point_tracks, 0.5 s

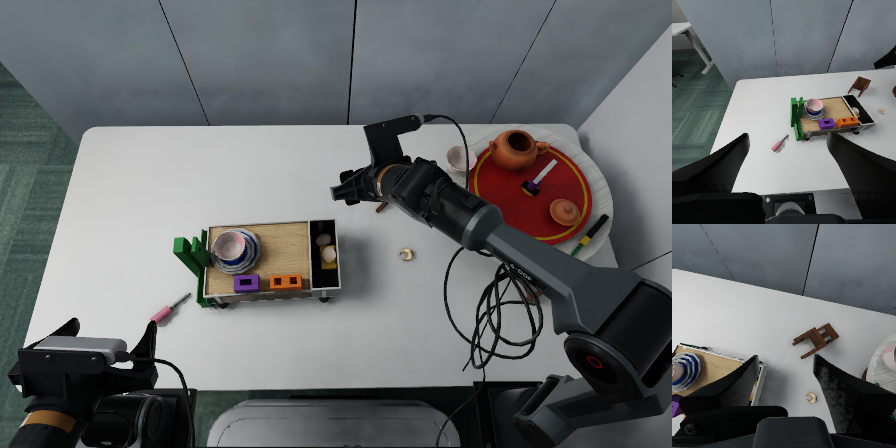R 56 -82 733, -22 -18 96, 95 -26 17, 70. L -299 141 559, 0 -55 84, 100 5 3, 100. Camera 837, 1 -41 -91
0: (392.0, 182.9, 0.618)
1: (343.7, 183.5, 0.725)
2: (392.2, 170.9, 0.740)
10: (62.1, 413.4, 0.459)
11: (157.0, 331.8, 0.561)
12: (65.6, 327.9, 0.557)

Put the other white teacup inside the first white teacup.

0: (466.5, 146.9, 0.633)
1: (425.3, 144.7, 0.754)
2: (476.4, 151.9, 0.749)
10: (62.2, 413.3, 0.459)
11: (157.1, 331.8, 0.561)
12: (65.8, 327.9, 0.557)
